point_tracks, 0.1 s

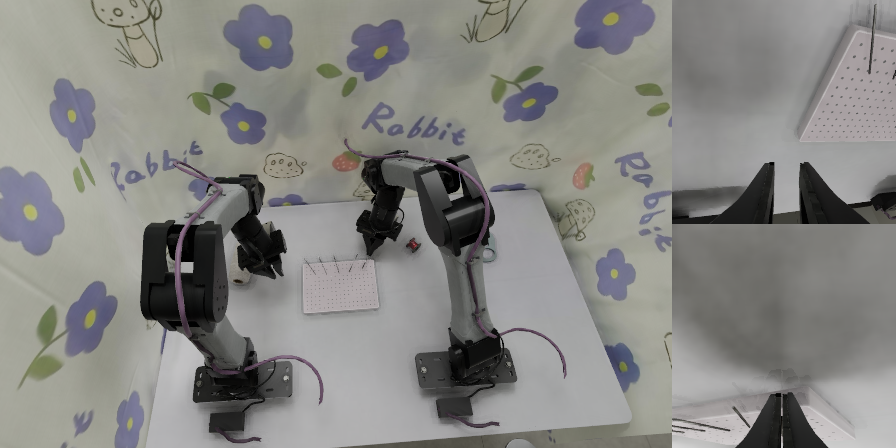R 87 68 980, -21 80 56, 90 38 -20, 1. L -133 109 876, 30 68 67, 93 -38 -3, 13. Camera 898, -1 -52 -86
0: (384.0, 211.7, 0.913)
1: (366.8, 249.4, 0.982)
2: (374.4, 252.6, 0.977)
10: (253.1, 237.7, 0.796)
11: (283.4, 270.1, 0.876)
12: (269.9, 275.5, 0.877)

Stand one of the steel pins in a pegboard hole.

0: (382.7, 209.5, 0.882)
1: (364.5, 243.5, 0.964)
2: (372.2, 245.9, 0.964)
10: (253.1, 237.8, 0.795)
11: (283.2, 270.2, 0.876)
12: (270.0, 275.6, 0.876)
